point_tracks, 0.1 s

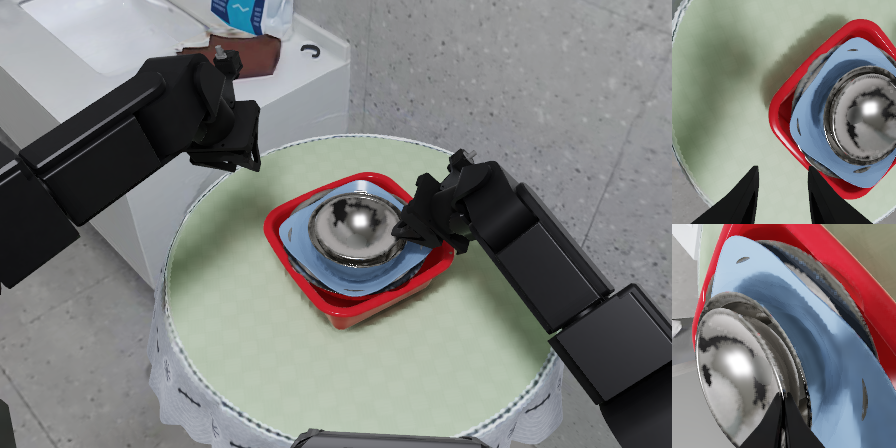R 89 9 894, -60 26 76, 73 57 38, 2. L -120 -79 828, 28 42 86, 95 0 -31, 32. Camera 769, 1 -68 -74
0: (463.7, 206.1, 0.803)
1: (394.1, 226.0, 0.890)
2: (404.9, 234.8, 0.898)
10: (200.6, 110.1, 0.725)
11: (261.6, 162.7, 0.820)
12: (225.6, 163.8, 0.836)

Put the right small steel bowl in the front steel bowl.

0: (463.8, 206.0, 0.804)
1: (391.1, 223.2, 0.888)
2: (408.1, 237.3, 0.901)
10: (200.6, 110.1, 0.725)
11: (261.9, 162.7, 0.820)
12: (225.3, 163.7, 0.836)
